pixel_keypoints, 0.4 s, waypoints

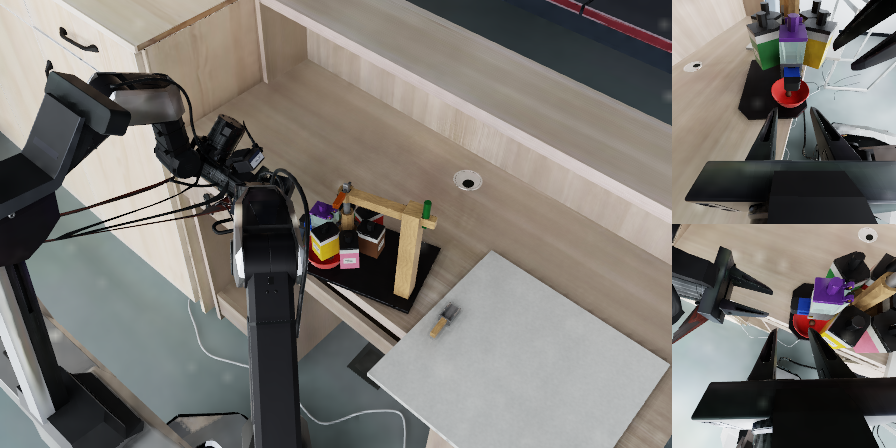R -88 7 1223, 23 -16 96, 95 23 -20, 39. L -110 -26 1311, 84 54 -6, -47 66 -59, 40. Camera 1073, 0 -66 -75

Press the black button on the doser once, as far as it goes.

R430524500436500501468512500 L391427502433493502451460504
